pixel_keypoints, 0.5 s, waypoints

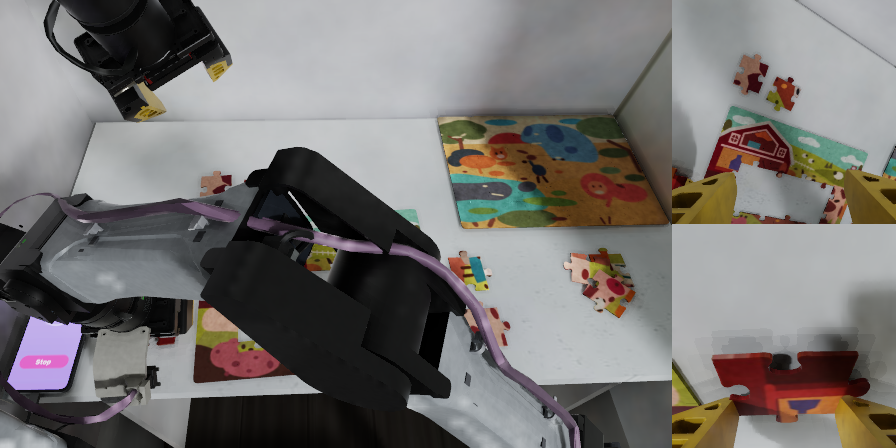R -225 112 586, -3 30 95, -100 5 -4, 49. L -154 -138 476, 8 19 98, 84 -54 4, 56. Camera 571, 2 -56 -83

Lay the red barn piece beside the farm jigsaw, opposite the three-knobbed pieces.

R276612504342630504289635503 L287183502383264501315326502
